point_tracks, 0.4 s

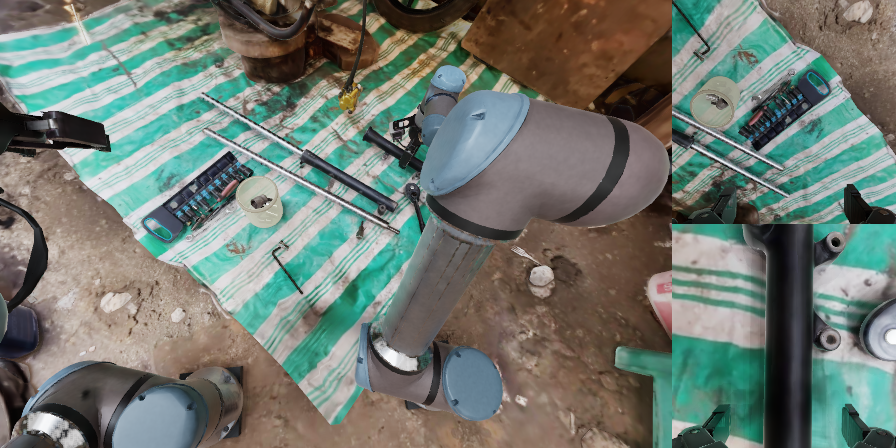R 242 -223 933, -10 40 91, -54 75 -38, 88. L -363 -107 375, -12 -10 99, -99 8 -11, 88. Camera 766, 7 -42 -91
0: (420.5, 134.1, 0.824)
1: (413.8, 148.5, 0.954)
2: (400.0, 169.2, 0.913)
10: (-37.0, 122.7, 0.256)
11: (26.8, 147.9, 0.369)
12: (113.1, 143.7, 0.381)

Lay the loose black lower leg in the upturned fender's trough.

0: (421.0, 133.6, 0.820)
1: (414.2, 148.0, 0.950)
2: (400.3, 168.8, 0.909)
